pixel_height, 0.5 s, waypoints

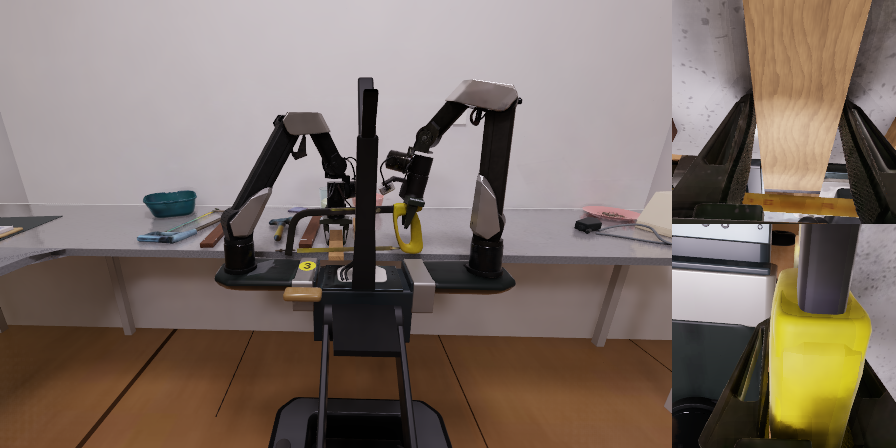R 207 279 876, -19 98 -2, -1 2 100, 25. L 0 374 965, 1 100 -7, 100 -1 0, 45. Camera 389, 0 31 95, 100 0 0

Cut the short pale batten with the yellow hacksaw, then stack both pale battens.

R414220115501501502493 L336241016500500500455
